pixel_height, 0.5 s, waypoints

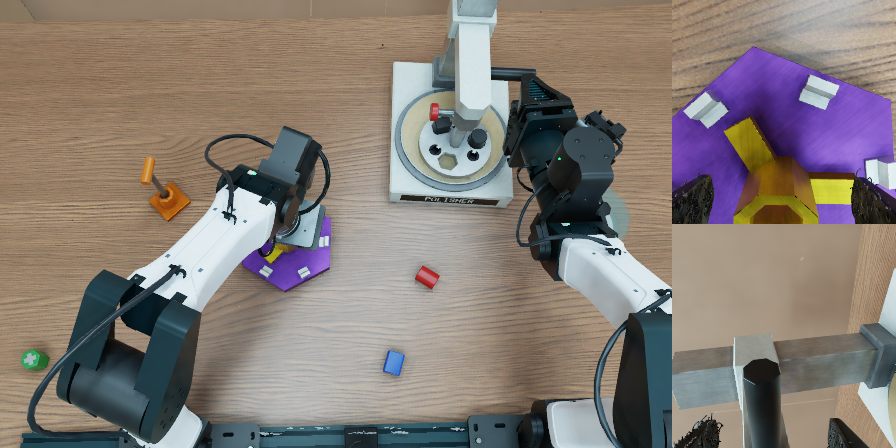R 268 703 441, -11 18 98, 0 98 -18, 46. L -69 847 294, 5 98 20, 98 -1 -20, 62. Camera 903, 1 94 33, 100 -1 0

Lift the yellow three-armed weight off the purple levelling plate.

R523091204501500502499 L286235048496501502438
